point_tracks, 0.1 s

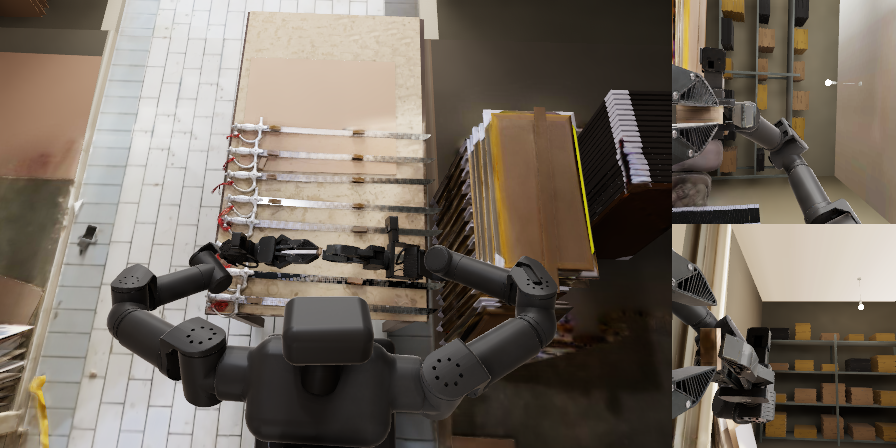R -26 78 1109, -98 -13 -18, -21 29 93, 57. L -59 75 1110, 96 -2 -28, -8 95 -31, 17. Camera 1313, 1 -31 -95
0: (368.9, 258.0, 1.130)
1: (329.2, 249.4, 1.073)
2: (323.9, 255.9, 1.145)
10: (273.7, 251.6, 1.144)
11: (313.5, 258.4, 1.104)
12: (314.8, 245.1, 1.116)

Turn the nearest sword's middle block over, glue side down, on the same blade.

0: (379.5, 258.1, 1.130)
1: (340.3, 249.5, 1.073)
2: (334.2, 255.9, 1.145)
10: (272.0, 257.2, 1.139)
11: (313.8, 264.9, 1.118)
12: (314.8, 253.6, 1.127)
